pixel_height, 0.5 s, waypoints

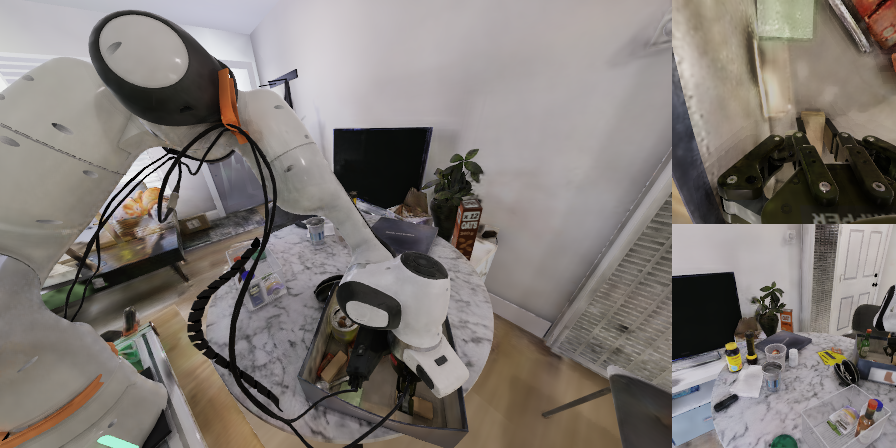R 106 547 202, -4 99 -11, 36 12 93, 25. Camera 567, -4 47 88, 100 8 0

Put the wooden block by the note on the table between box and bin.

R406384083500500500475
